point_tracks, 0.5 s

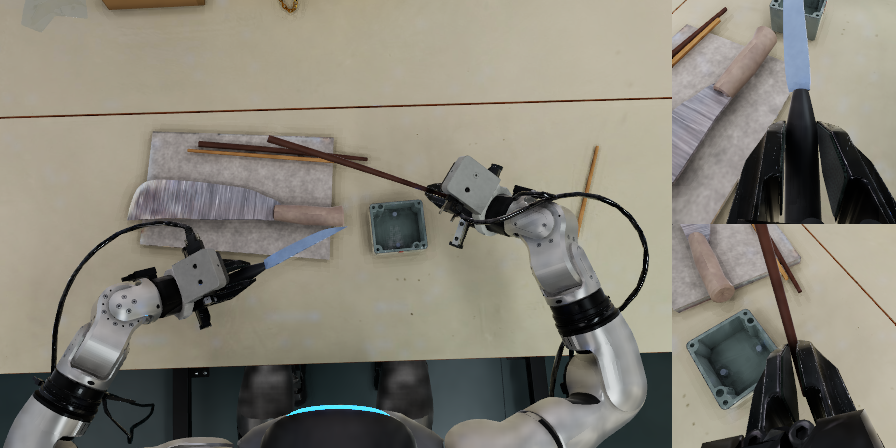R 134 -44 765, -65 -28 70, 31 -95 -9, 6. L -124 68 758, 76 -18 62, 38 90 -20, 20. Camera 850, 0 -18 -98
0: (509.4, 216.1, 0.681)
1: (430.3, 201.2, 0.766)
2: (436.5, 183.3, 0.764)
10: (160.8, 297.6, 0.683)
11: (250.3, 287.5, 0.754)
12: (240.2, 260.7, 0.762)

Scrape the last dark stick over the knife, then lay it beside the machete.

0: (402.6, 174.7, 0.715)
1: (350.9, 172.7, 0.816)
2: (352.7, 157.3, 0.813)
10: (151.1, 295.9, 0.681)
11: (238.9, 278.9, 0.754)
12: (233.9, 265.2, 0.758)
